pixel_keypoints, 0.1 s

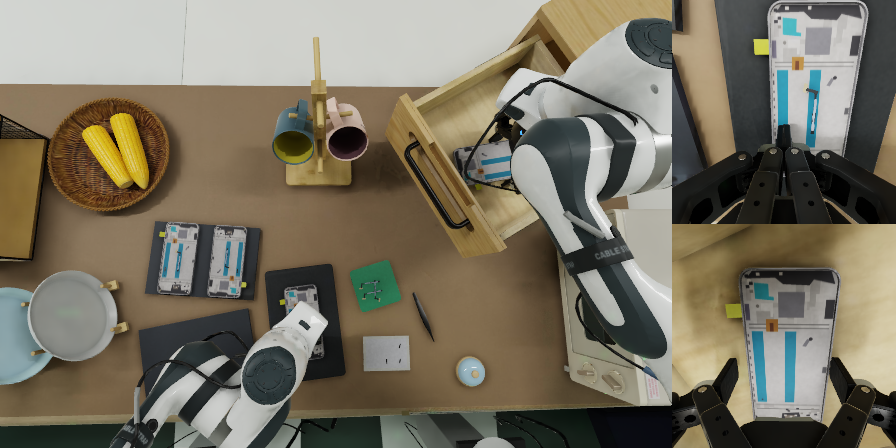R 312 -117 698, -3 19 98, -18 -97 18, 88. L -95 248 810, -3 15 99, 99 -12 5, 1. Camera 873, 3 -16 -99

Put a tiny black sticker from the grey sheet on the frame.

R698367502668443505655368500 L452680506461666505455667505
